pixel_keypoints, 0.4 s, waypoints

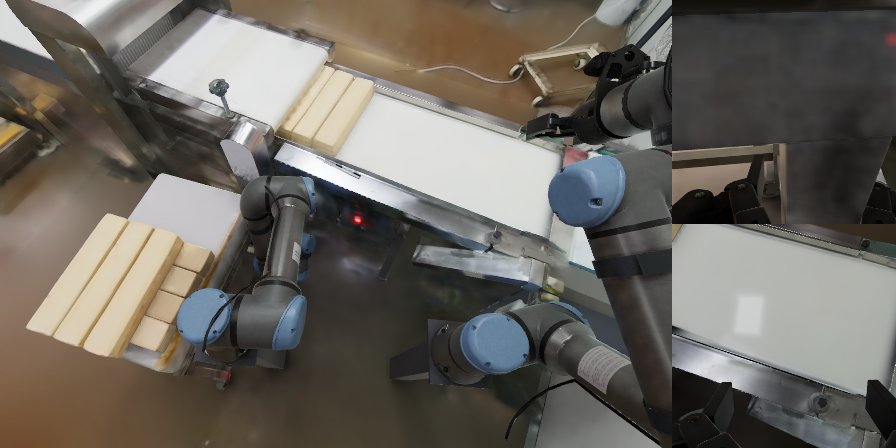R 431 -172 652, 3 -4 100, 99 10 -2, 88. L -373 32 1419, -87 -15 48, 38 -82 42, 53. Camera 920, 2 -46 -89

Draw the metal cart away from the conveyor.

L431519498414504496407521500
